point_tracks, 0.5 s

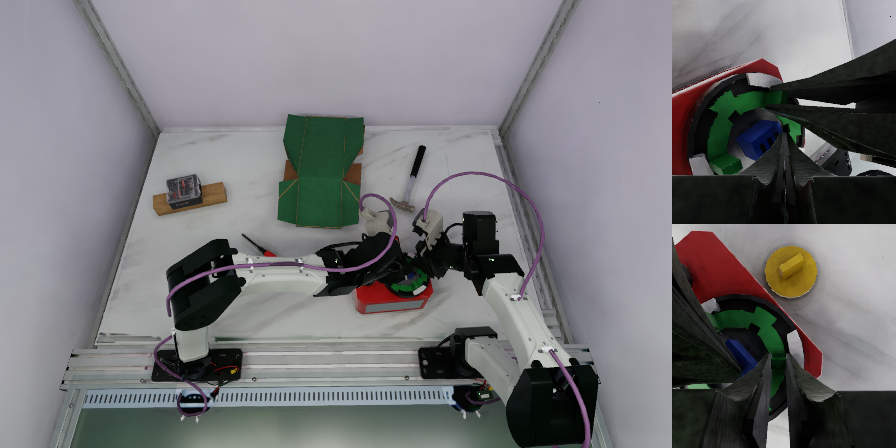R 191 86 931, -66 -9 75, 60 -67 45, 13. L 170 101 906, 68 -17 71, 71 -10 -70, 0. Camera 960, 0 -51 -86
0: (460.2, 268.3, 0.841)
1: (412.0, 264.6, 0.924)
2: (418.9, 254.9, 0.938)
10: (377.8, 281.6, 0.820)
11: (412.2, 267.2, 0.899)
12: (405.1, 267.4, 0.913)

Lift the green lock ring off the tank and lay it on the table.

0: (459.9, 267.5, 0.844)
1: (411.8, 264.1, 0.925)
2: (415.4, 257.7, 0.935)
10: (373.3, 286.3, 0.832)
11: (405.2, 274.7, 0.917)
12: (397.9, 274.7, 0.930)
